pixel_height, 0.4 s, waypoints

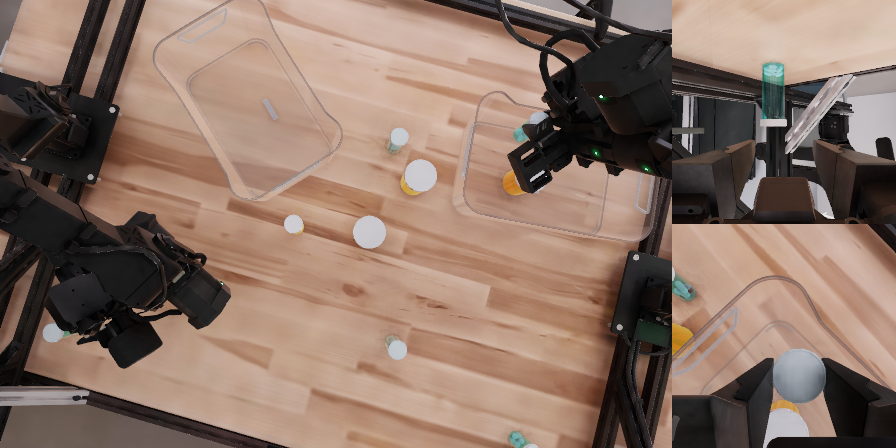R 257 578 167, -25 89 38, 83 0 56, 25. L -346 644 -85, -74 42 -52, 57 -1 -82, 47. Camera 726, 1 100 7, 100 -1 0

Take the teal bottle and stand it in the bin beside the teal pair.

R540124148500500500475 L065325079499513500501
